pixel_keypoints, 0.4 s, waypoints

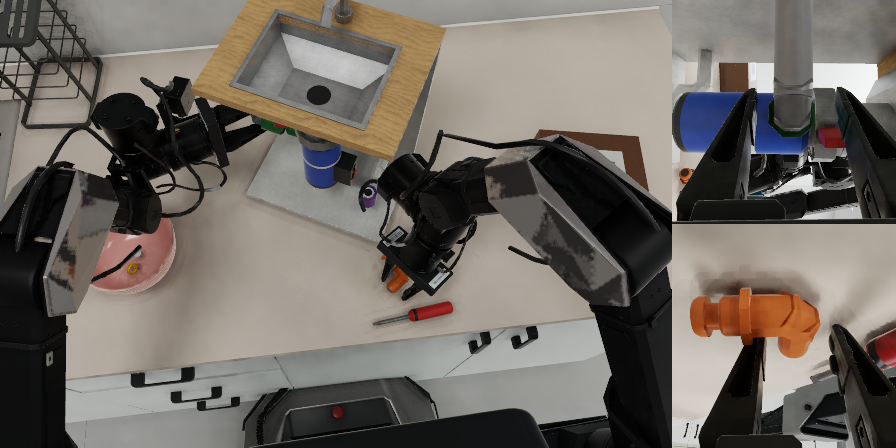R 92 93 778, -27 58 77, 71 66 -25, 35. L -106 -148 719, 90 -38 21, 3 -43 -90, 41. Camera 763, 0 -42 -91

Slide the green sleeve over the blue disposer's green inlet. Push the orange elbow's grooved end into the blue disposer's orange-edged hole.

R591527499553583495566601504 L345390503426332518428356488
